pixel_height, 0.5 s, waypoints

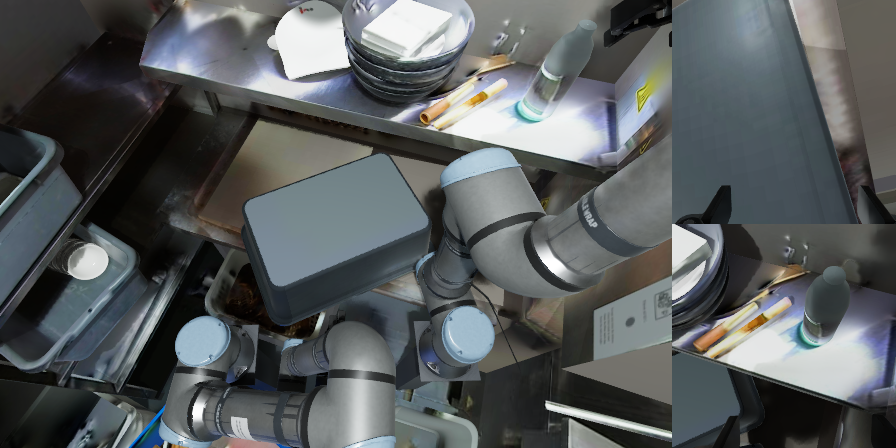R 412 328 463, -2 89 46, 100 2 0, 88. L -11 1029 273, 10 -7 99, -29 95 10, 87. Camera 1067, -1 88 48, 100 1 0

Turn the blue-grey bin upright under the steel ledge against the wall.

R638041739 L332294029504478506501
